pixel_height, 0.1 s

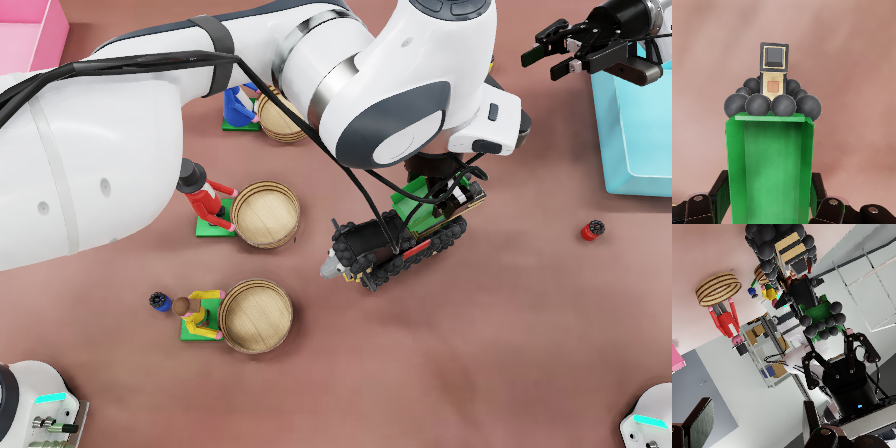R 299 639 505, -87 11 -48, 36 -50 -78, 63. L 115 653 298, 10 99 -5, 50 -9 -86, 55. Camera 896, -2 93 36, 100 2 0

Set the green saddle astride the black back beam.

R541066257500500500499 L440192225504502509460
